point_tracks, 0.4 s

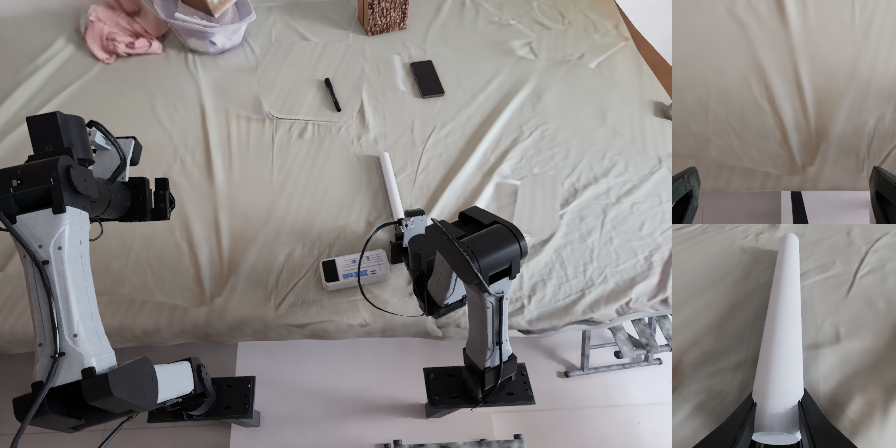R 161 8 1003, -17 -62 77, 98 -18 8, 20. L -334 -35 698, 1 2 100, 100 -5 -1, 98. Camera 889, -3 -50 -87
0: (417.0, 260.7, 0.910)
1: (393.4, 228.8, 1.001)
2: (409.3, 225.9, 1.004)
10: (99.7, 197.9, 0.578)
11: (175.2, 202.1, 0.697)
12: (106.6, 205.4, 0.698)

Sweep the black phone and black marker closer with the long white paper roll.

0: (416.5, 234.8, 0.920)
1: (394.7, 206.2, 1.012)
2: (402.4, 204.4, 1.014)
